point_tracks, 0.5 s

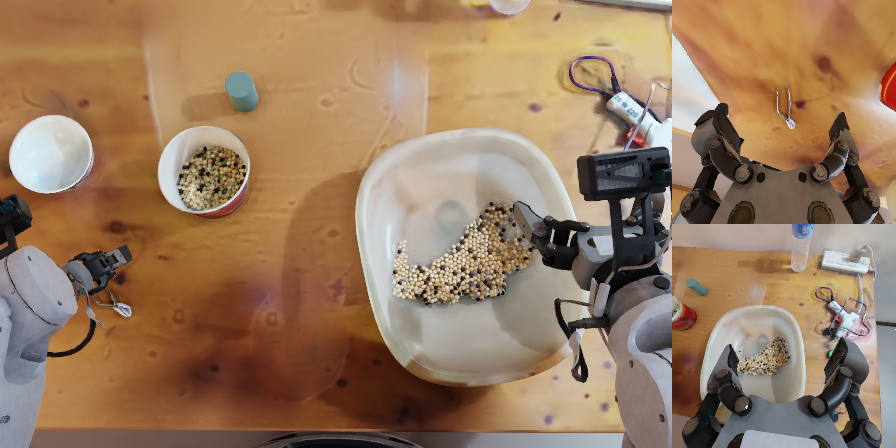R 247 -29 654, -11 -66 74, 99 -13 3, 121. L -324 73 814, -12 -1 99, 83 -55 9, 121. Camera 855, -2 -21 -98
0: (627.5, 280.2, 0.565)
1: (508.0, 204.6, 0.652)
2: (641.5, 187.2, 0.657)
10: (52.8, 292.0, 0.694)
11: (130.3, 250.5, 0.820)
12: (35.3, 311.8, 0.807)

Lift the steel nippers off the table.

10: (53.8, 292.9, 0.696)
11: (129.2, 252.9, 0.822)
12: (37.1, 312.8, 0.808)
